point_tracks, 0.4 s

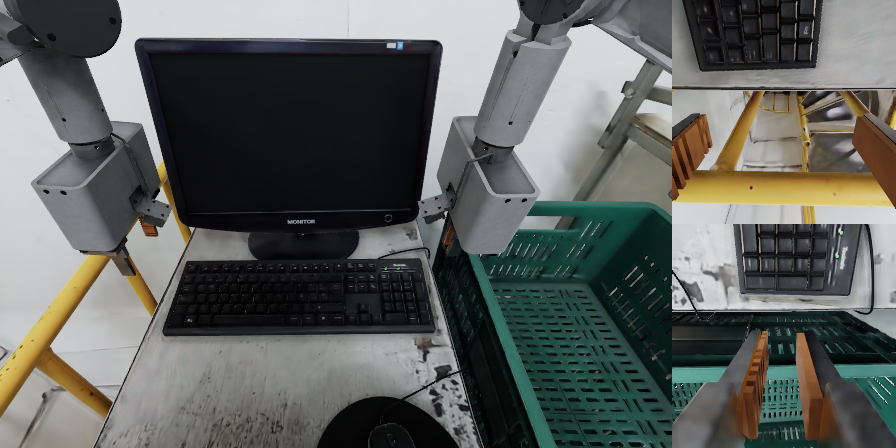R 158 26 435, 1 67 74, -2 -74 67, 13. L -269 32 438, -10 74 67, 1 67 -74, 64. Base. Camera 482, -1 -75 -66
0: (481.3, 173.7, 0.346)
1: (455.4, 252.8, 0.424)
2: (449.2, 234.0, 0.446)
10: (105.4, 173.7, 0.357)
11: (124.3, 271.7, 0.406)
12: (151.8, 226.6, 0.469)
base: (0.000, 0.000, 0.000)

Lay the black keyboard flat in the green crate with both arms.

0: (470.3, 194.6, 0.399)
1: (449.0, 261.2, 0.477)
2: (443.8, 244.5, 0.499)
10: (120.0, 194.8, 0.409)
11: (135.4, 279.1, 0.459)
12: (158.4, 238.5, 0.520)
